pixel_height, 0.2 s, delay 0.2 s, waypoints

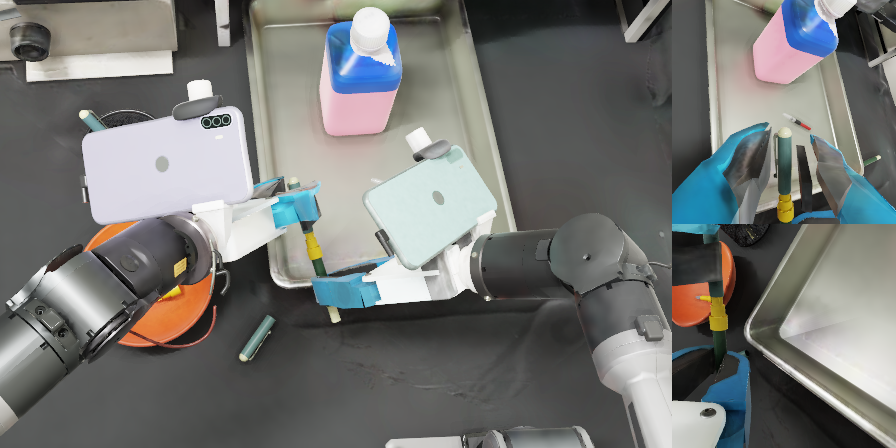R 64 759 221, -62 76 19, 70 44 56, 9. L 26 710 302, 46 66 60, 84 -55 -3, 9. Camera 866, 9 93 36, 100 -9 0

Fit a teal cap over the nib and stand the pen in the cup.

R328285108500500500491 L303217143497500499491
